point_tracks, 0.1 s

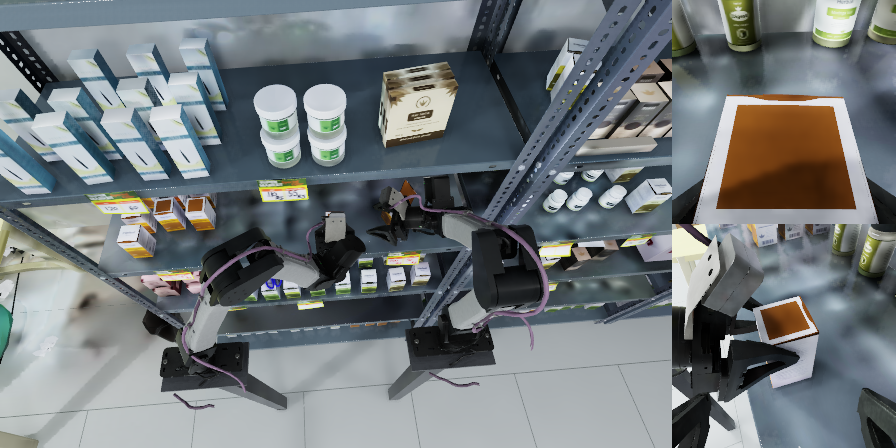R 104 -12 965, -87 3 49, 26 -82 51, 76. L -2 10 1043, 1 -61 79, 100 -2 -3, 56. Camera 974, -2 -51 -86
0: (419.1, 217.5, 0.906)
1: (371.2, 234.4, 0.940)
2: (378.4, 205.2, 0.989)
10: (334.9, 255.7, 0.948)
11: (348.5, 227.2, 1.042)
12: (322.1, 227.8, 1.044)

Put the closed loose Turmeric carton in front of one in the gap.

0: (419.4, 216.3, 0.902)
1: (371.2, 233.1, 0.935)
2: (378.2, 203.3, 0.983)
10: (333.9, 255.0, 0.945)
11: (345.8, 226.2, 1.040)
12: (321.2, 227.0, 1.040)
